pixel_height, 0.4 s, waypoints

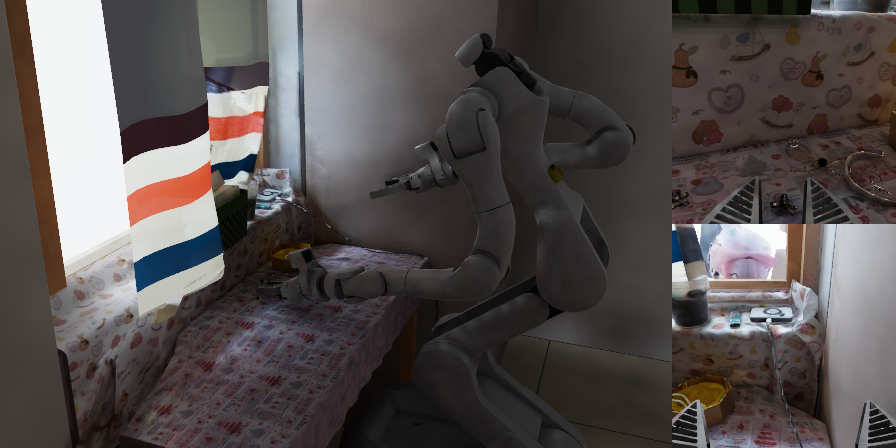R 135 630 2032, -85 37 38, 40 -1 91, 119. L -192 829 1767, -70 33 63, 67 0 74, 32. Camera 847, 0 34 94, 100 0 0

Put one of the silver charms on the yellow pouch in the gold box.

L266289013500500500501
